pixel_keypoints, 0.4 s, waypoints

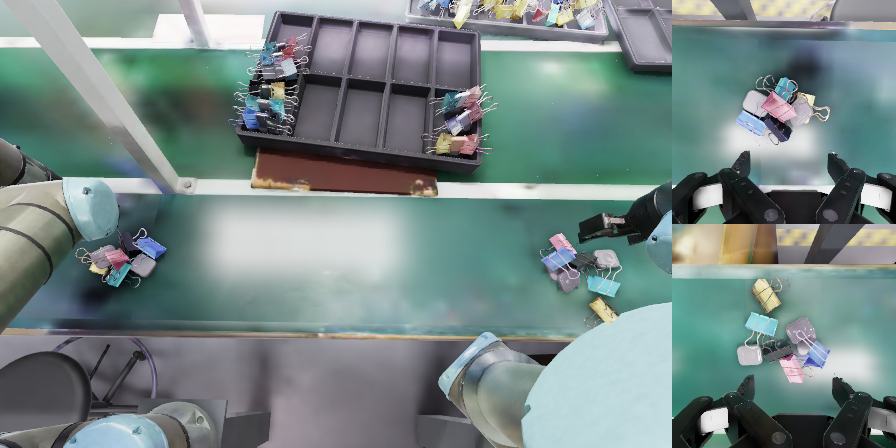R 501 28 707, 1 32 95, -100 -1 1, 88. L -467 -6 730, 0 32 95, -100 -1 1, 87. Camera 777, 0 -43 -90

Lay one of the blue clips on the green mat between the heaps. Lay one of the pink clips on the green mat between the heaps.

R817489500795521500737521500 L230467530241528504297503526
